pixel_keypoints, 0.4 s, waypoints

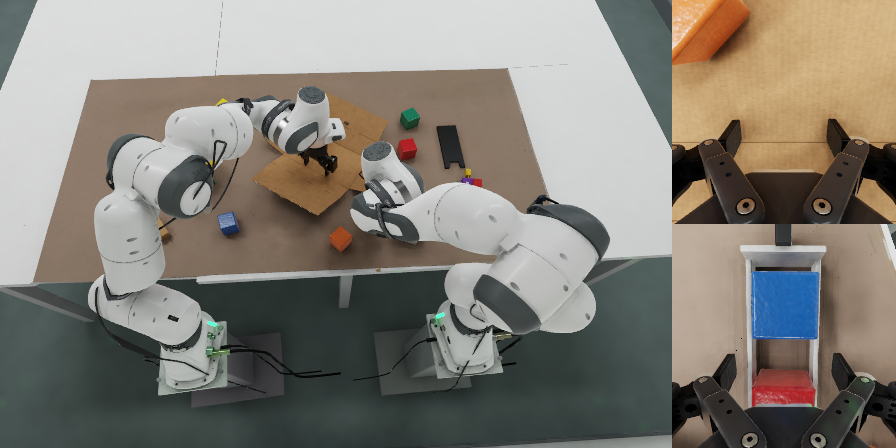R 167 -1 1205, 23 49 84, -33 85 -41, 87. L -64 -186 1312, -1 42 91, 86 47 -21, 79. Camera 1111, 1 -43 -90

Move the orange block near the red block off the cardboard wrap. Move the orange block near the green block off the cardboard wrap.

R550469502560481500551521504 L480386504493427504471410503
